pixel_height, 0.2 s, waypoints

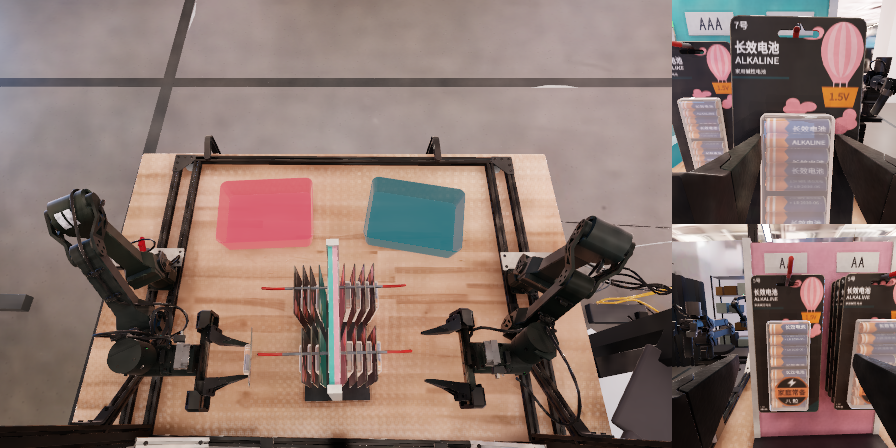R 164 802 98, -99 -17 0, 0 1 100, 79. L -187 798 93, 100 -1 1, 1 0 -100, 50. Camera 1026, -1 91 42, 100 1 0

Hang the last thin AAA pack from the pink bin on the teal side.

R429357225500500500501 L243360230499500500459
